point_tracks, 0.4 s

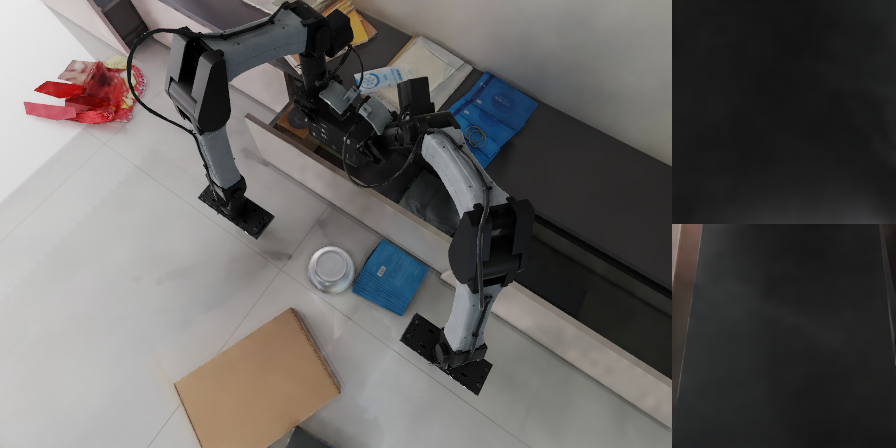R 81 -213 790, -51 -13 85, 57 -79 23, 70. L -38 -300 817, 8 33 94, -58 78 -22, 70. Camera 959, 0 -31 -95
0: (400.5, 134.5, 0.688)
1: (358.0, 153.1, 0.780)
2: (377.6, 127.2, 0.800)
10: (315.1, 74.3, 0.704)
11: (311.3, 122.1, 0.807)
12: (331.6, 98.1, 0.827)

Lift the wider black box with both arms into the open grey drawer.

0: (393.2, 151.8, 0.760)
1: (355.6, 167.4, 0.850)
2: (371.1, 146.6, 0.872)
10: (316.4, 95.1, 0.768)
11: (313.8, 137.4, 0.868)
12: (330.3, 118.1, 0.889)
